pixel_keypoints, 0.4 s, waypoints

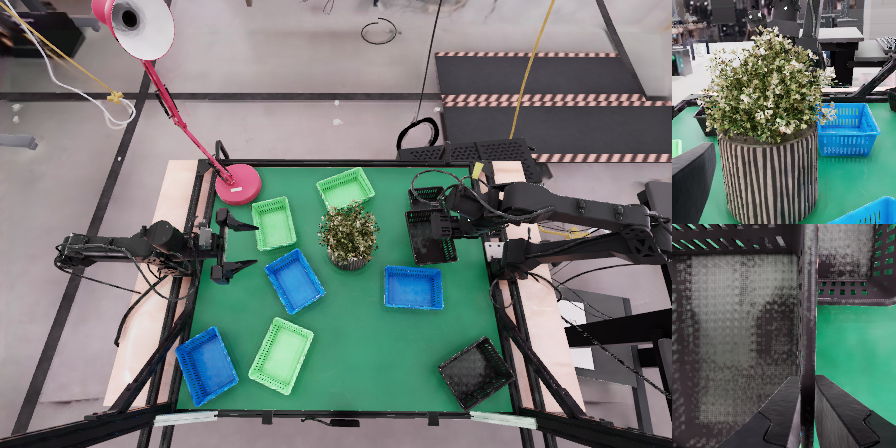R 305 24 846, -20 25 95, 98 -1 21, 5. L -199 50 771, 100 -5 1, 5 93 -36, 79. Camera 922, -1 -40 -92

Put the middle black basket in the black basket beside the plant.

R645442560615466553620466551
